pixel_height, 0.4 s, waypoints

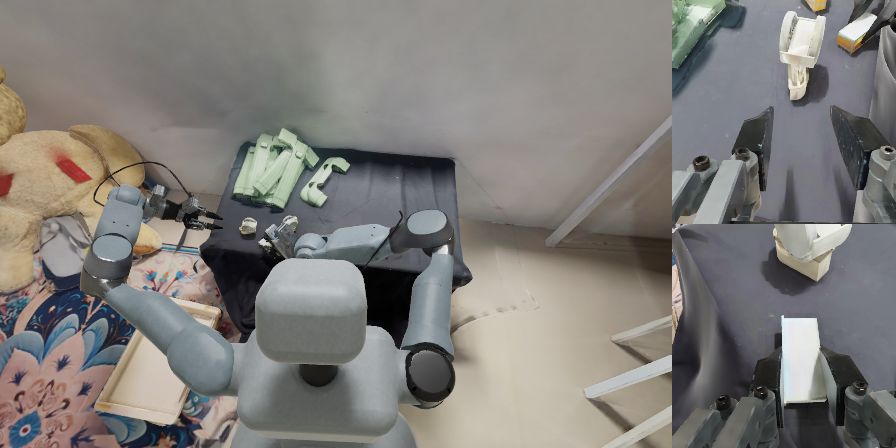R -255 1100 673, -60 66 46, 61 0 79, 24. L -415 1040 727, 79 60 13, 16 0 -99, 37. Camera 1115, 0 82 57, 100 0 0

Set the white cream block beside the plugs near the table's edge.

R266245014500500500523 L220223076500500500501
